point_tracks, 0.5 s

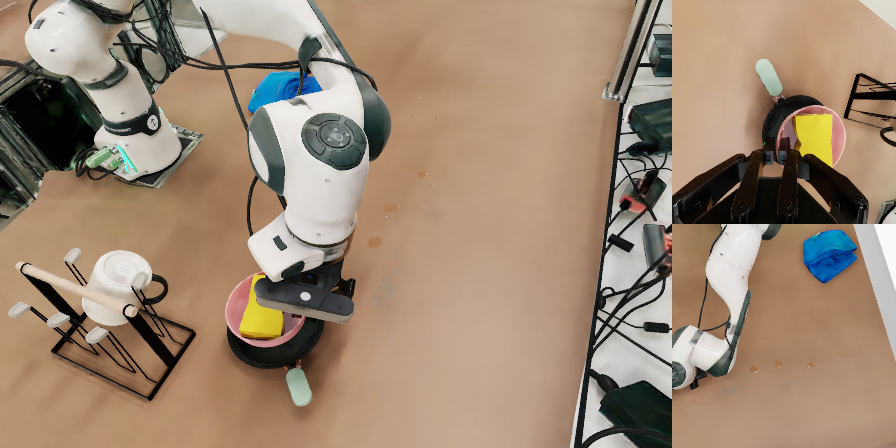R -49 138 771, -14 61 78, -98 -20 -1, 4. Camera 730, -13 -65 -75
0: (312.9, 269.8, 0.678)
1: (312.9, 311.8, 0.771)
2: (298.1, 308.8, 0.771)

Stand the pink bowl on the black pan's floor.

0: (316.2, 277.6, 0.687)
1: (316.3, 319.2, 0.779)
2: (304.1, 316.8, 0.780)
